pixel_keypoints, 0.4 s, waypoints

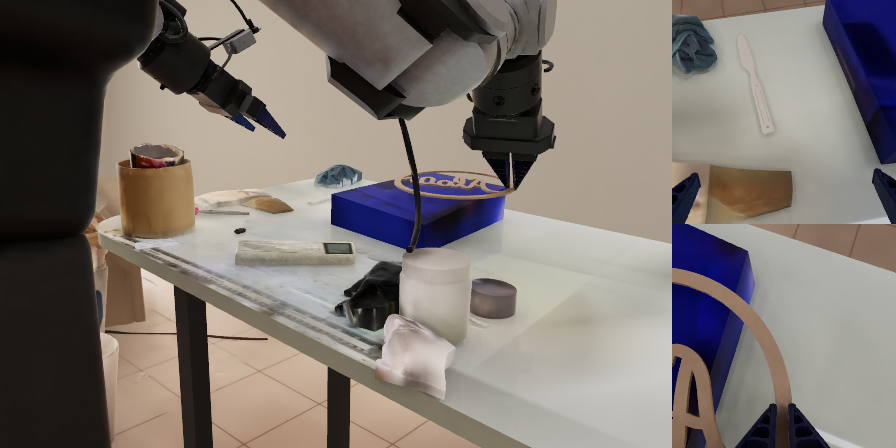R 262 -61 946, 24 61 75, 91 11 -39, 9. L -119 -159 1068, 67 42 61, 57 23 -79, 103. Camera 283, 1 -96 -27

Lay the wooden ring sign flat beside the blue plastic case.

R740377369741472376756476374
